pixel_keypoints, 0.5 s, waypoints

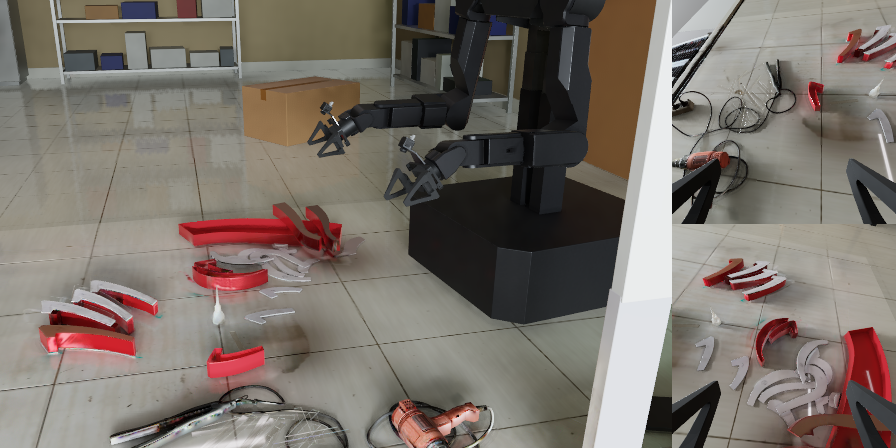R -60 -232 2035, -82 57 -1, -32 -46 83, 99. L 145 -60 1553, -75 63 -18, -37 -17 91, 99. Base. Camera 892, 0 -94 -34

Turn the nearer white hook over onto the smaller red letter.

R513353500486396502475377498 L599414500552457498573467502 B524498504
